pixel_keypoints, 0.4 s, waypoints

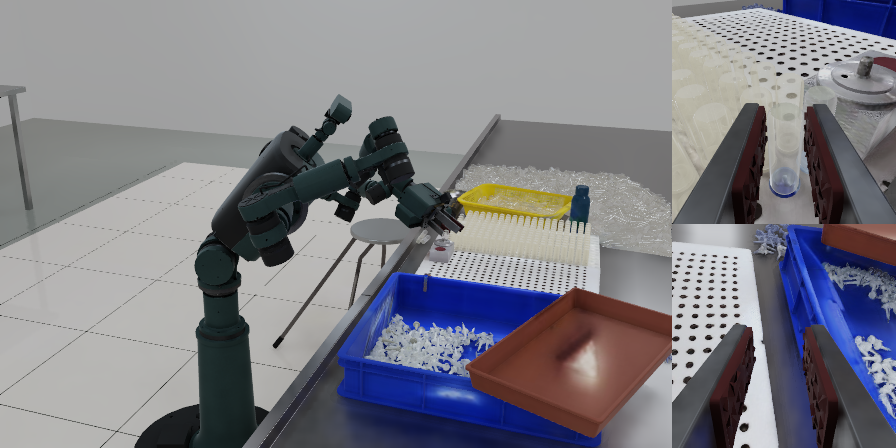R 298 7 1804, 72 63 -30, -48 12 -87, 19. L 312 20 2104, 48 52 -71, -87 17 -46, 14. Base. Camera 826, 0 -94 -34

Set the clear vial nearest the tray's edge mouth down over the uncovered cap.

R583460500622503500617506500 L584479500601513498614509502 B500500500
